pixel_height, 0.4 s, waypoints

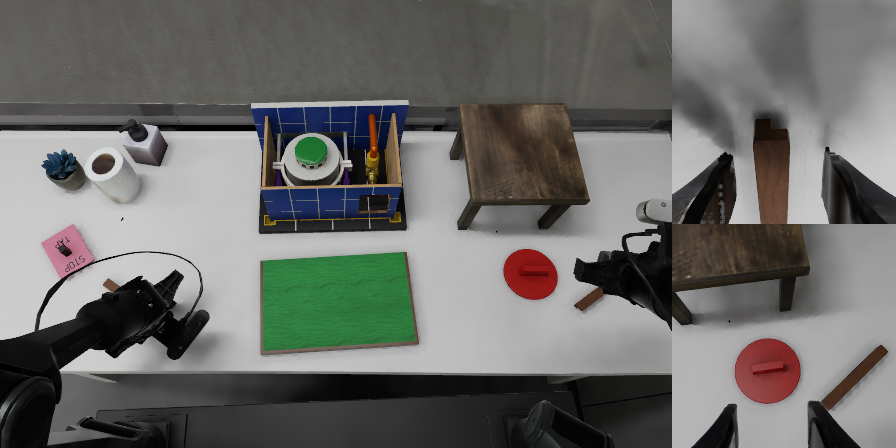R 359 567 207, 9 80 60, 99 0 -15, 29. L -324 822 200, -29 94 18, -56 -2 -83, 42. Camera 849, 0 91 42, 100 0 0

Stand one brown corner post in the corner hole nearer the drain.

R620261283500500500501 L151315024500499500501
